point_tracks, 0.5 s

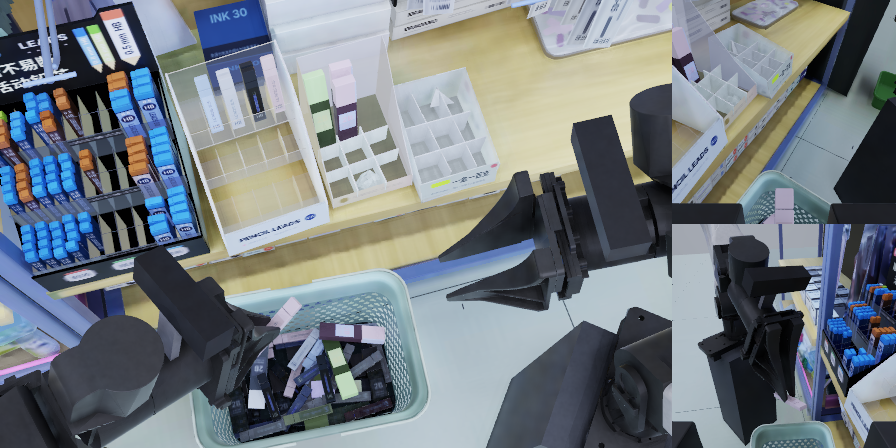R 100 43 621, -97 21 15, -14 -92 37, 31. L -68 102 713, 71 -38 59, 67 64 -38, 10. Camera 775, 0 -37 -93
0: (604.8, 246.4, 0.603)
1: (463.2, 305.2, 0.611)
2: (451.0, 247.0, 0.630)
10: (157.6, 396.6, 0.642)
11: (274.5, 342.2, 0.708)
12: (254.4, 320.1, 0.719)

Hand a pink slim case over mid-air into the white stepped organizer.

0: (541.2, 252.3, 0.633)
1: (409.5, 311.0, 0.623)
2: (395.6, 254.0, 0.642)
10: (133.8, 363.1, 0.628)
11: (273.7, 335.7, 0.661)
12: (265.2, 311.4, 0.670)
